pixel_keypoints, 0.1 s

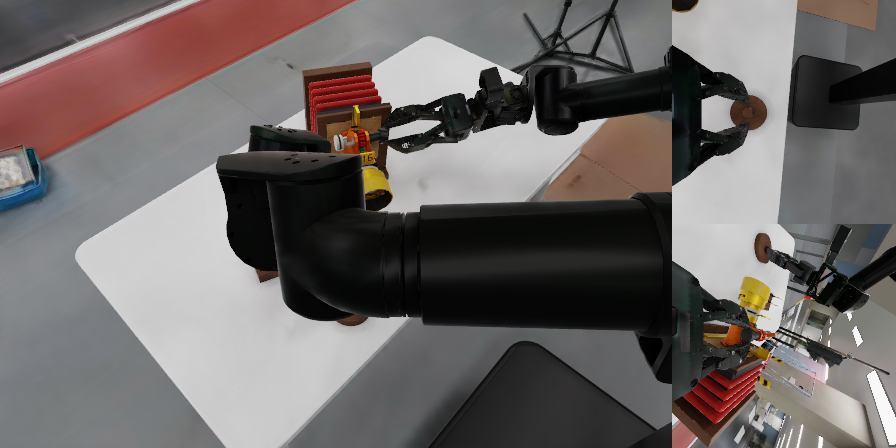R 103 -179 955, -97 23 2, -22 -94 27, 28. L 23 127 859, 20 74 64, -63 60 -49, 40. Camera 789, 0 -63 -77

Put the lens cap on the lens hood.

R609347500552374504550361496 L500538506504623507523592504
